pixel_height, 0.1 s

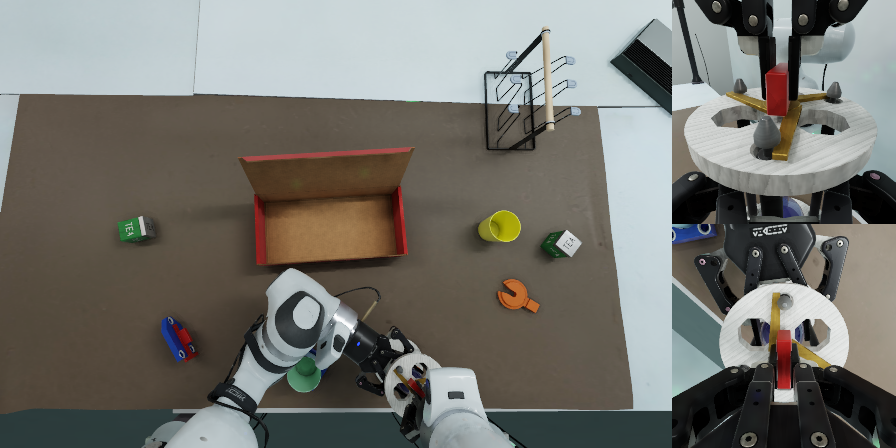R 173 669 -217, 1 100 0, 69 0 72, 13. L 172 734 -219, 79 11 -60, -60 0 -80, 53. Camera 882, 2 99 15, 100 -2 0

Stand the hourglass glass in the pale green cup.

R420391213500463501487 L410380146500500501459
